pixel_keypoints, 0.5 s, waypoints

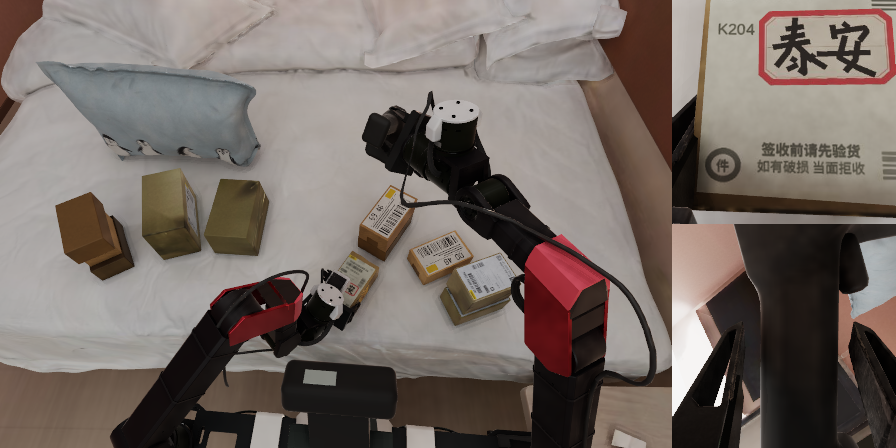R 91 -173 675, -44 -58 68, -39 81 43, 44. L 16 175 932, 43 -21 88, 83 47 -30, 79. Camera 919, -2 -52 -85

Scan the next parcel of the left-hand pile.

R593400500554346514548361486 L483639497527626495488590500
